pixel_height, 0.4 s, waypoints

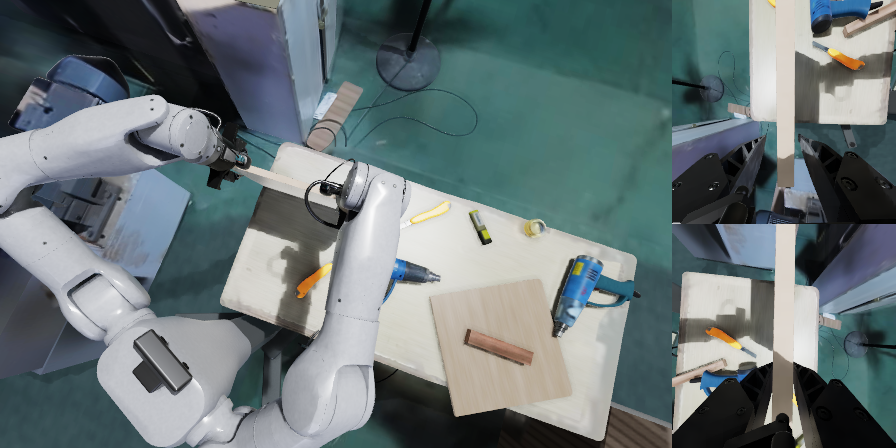R 18 746 207, -17 96 24, 31 -18 94, 16. L -225 738 288, 19 97 14, -30 19 -93, 40. Camera 1068, 0 98 19, 100 0 0

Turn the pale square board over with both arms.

R344200323500500500484 L241167324489506470501
